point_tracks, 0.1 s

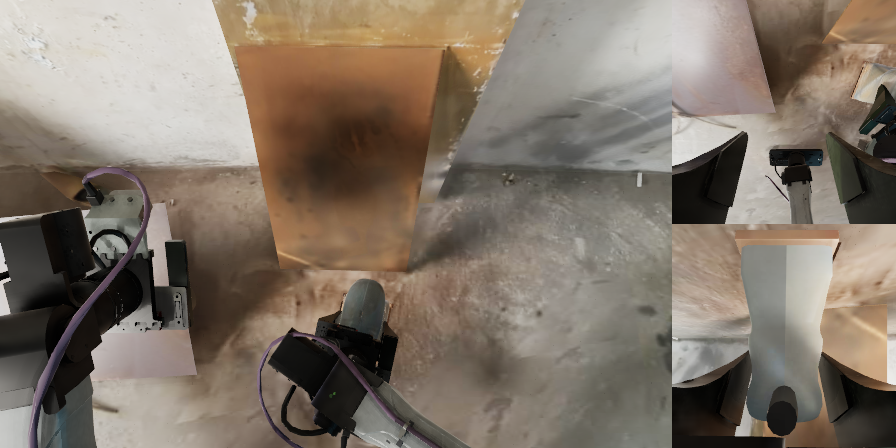R 41 166 800, 16 -8 98, -97 -21 14, 71. L -232 94 625, 7 -16 98, 100 -1 -7, 87. Camera 921, -5 -34 -94
0: (351.9, 349.8, 0.681)
1: (388.2, 332.0, 0.793)
2: (334.2, 318.8, 0.806)
10: (105.4, 332.9, 0.506)
11: (196.1, 297.4, 0.621)
12: (114.9, 296.9, 0.628)

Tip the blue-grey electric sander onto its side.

0: (352.0, 349.8, 0.682)
1: (375.7, 328.9, 0.797)
2: (346.3, 321.8, 0.803)
